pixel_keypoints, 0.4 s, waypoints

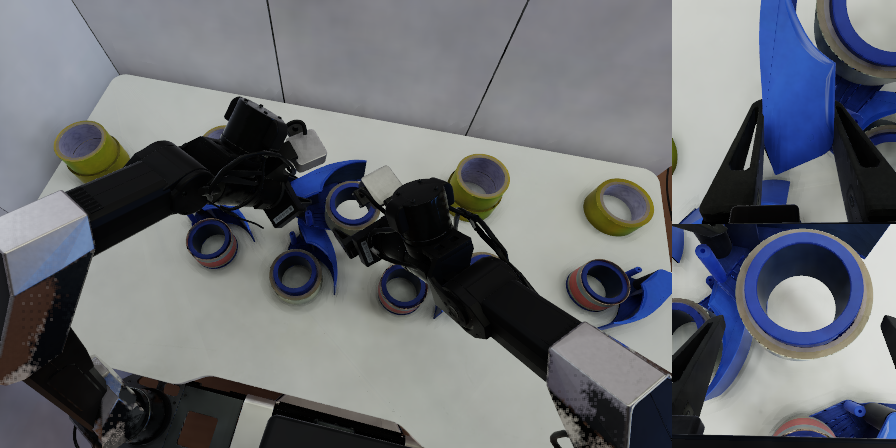R 45 -12 619, -44 -33 83, 83 -50 24, 97. L -58 -51 635, 45 0 89, 48 84 -24, 39. Camera 690, 0 -42 -91

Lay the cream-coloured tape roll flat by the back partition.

R564521542491512537550457536 L416443500466460507460444493
